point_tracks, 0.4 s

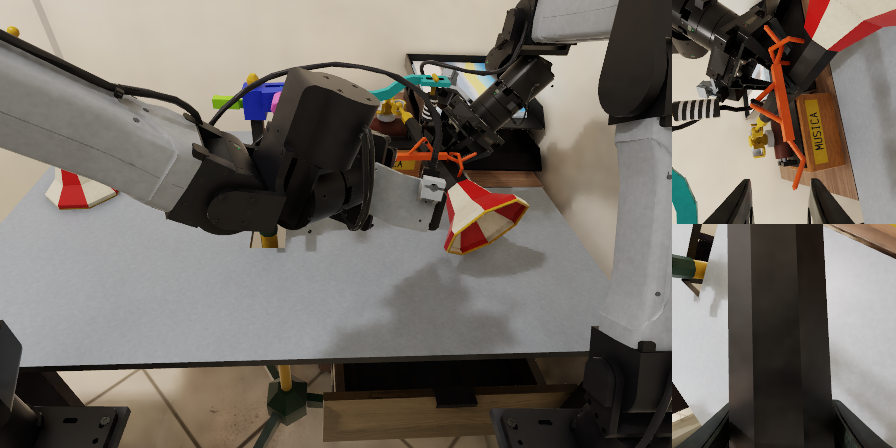R 169 -107 663, -65 63 43, 65 15 74, 44. L 61 -70 497, 53 -25 81, -15 91 38, 29. Camera 465, 3 -75 -66
0: (499.2, 103.3, 0.611)
1: (429.7, 153.1, 0.639)
2: (447.7, 163.8, 0.686)
10: (333.2, 183.7, 0.399)
11: (381.8, 185.9, 0.506)
12: (389.7, 147.8, 0.487)

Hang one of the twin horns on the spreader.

0: (502.0, 108.0, 0.611)
1: (431.5, 155.5, 0.639)
2: (447.1, 166.3, 0.683)
10: (325.1, 160.2, 0.394)
11: (371.7, 164.6, 0.503)
12: (377.4, 124.6, 0.484)
